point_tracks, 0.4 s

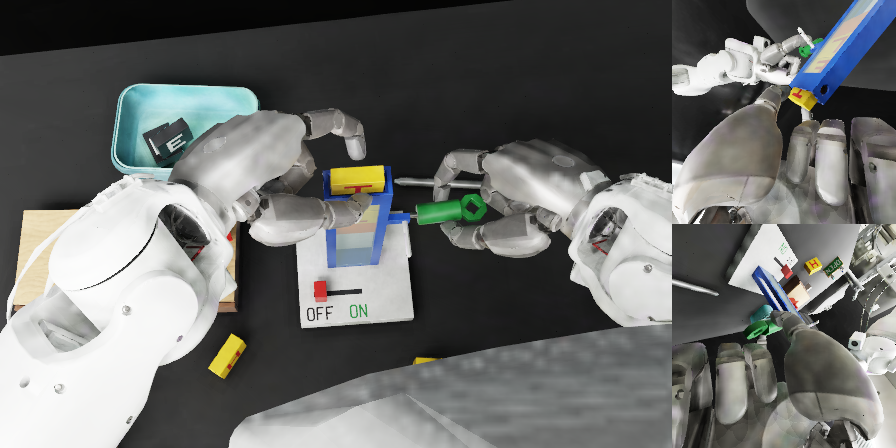R 111 -10 764, -61 29 74, 8 95 -31, 15, tips -42 -84 194, -42 -109 196, -24 -79 96, -4 -83 91, 16 -88 80. L 18 -40 644, 74 12 67, -12 -94 31, 32, tips -45 74 197, -44 114 197, -25 76 99, -5 79 94, 14 82 84. Camera 871, 0 -31 -95
0: (540.4, 173.9, 0.676)
1: (442.8, 197.9, 0.770)
2: (447.3, 230.7, 0.759)
3: (-0.042, -0.084, 0.194)
4: (-0.042, -0.109, 0.196)
5: (-0.024, -0.079, 0.096)
6: (-0.004, -0.083, 0.091)
7: (0.016, -0.088, 0.080)
10: (242.1, 150.8, 0.564)
11: (352.9, 149.7, 0.652)
12: (360.7, 205.6, 0.636)
13: (-0.045, 0.074, 0.197)
14: (-0.044, 0.114, 0.197)
15: (-0.025, 0.076, 0.099)
16: (-0.005, 0.079, 0.094)
17: (0.014, 0.082, 0.084)

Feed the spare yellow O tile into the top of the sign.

0: (540.6, 174.1, 0.676)
1: (443.2, 200.7, 0.769)
2: (447.0, 228.1, 0.760)
3: (-0.042, -0.083, 0.194)
10: (214.6, 134.0, 0.531)
11: (334.8, 133.6, 0.619)
12: (343.2, 195.0, 0.602)
